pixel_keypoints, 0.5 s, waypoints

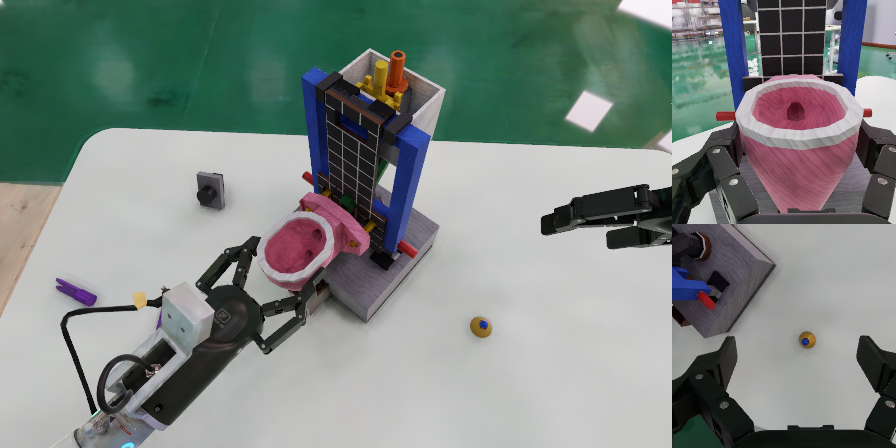R 274 11 473, -33 20 92, 94 18 30, 92. L -48 35 525, 66 -66 36, 75 57 -33, 78. Camera 651, -3 -49 -87

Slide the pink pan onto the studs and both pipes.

R852479500697502498774527501 L399636509493563513445504505
